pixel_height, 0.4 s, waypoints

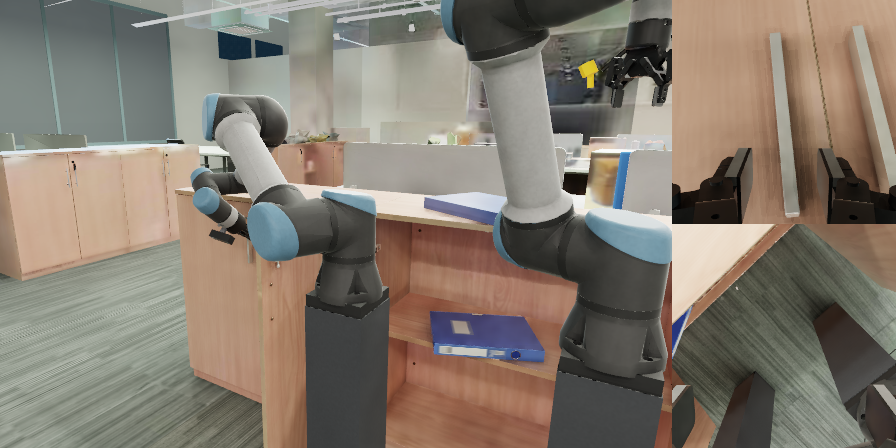R 620 -39 943, -3 100 0, 28 1 -96, 85. L -299 406 1552, 38 62 69, -83 -10 55, 34. Camera 678, 0 22 97, 100 0 0

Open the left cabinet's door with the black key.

L255239265491496492487
